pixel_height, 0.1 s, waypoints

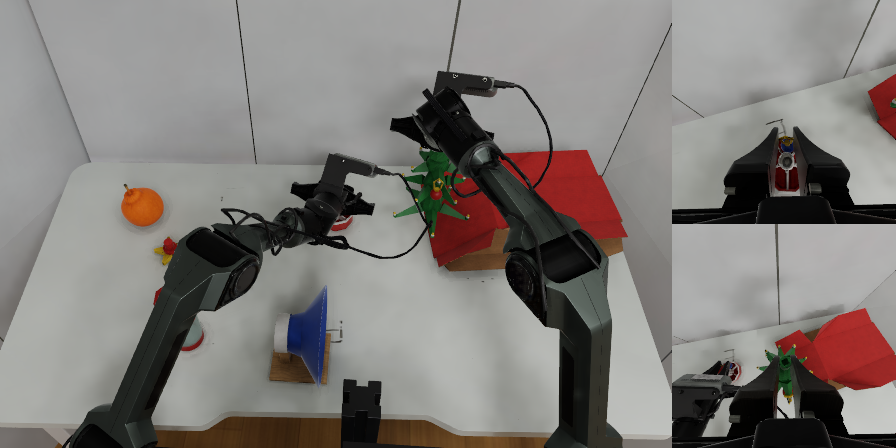R 183 717 751, 17 77 62, 97 -2 -24, 13. L 7 909 802, 19 55 82, 95 9 -28, 18. Camera 980, 0 79 62, 100 0 0

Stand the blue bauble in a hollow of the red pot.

R442137264500501500487 L340190064498500500496
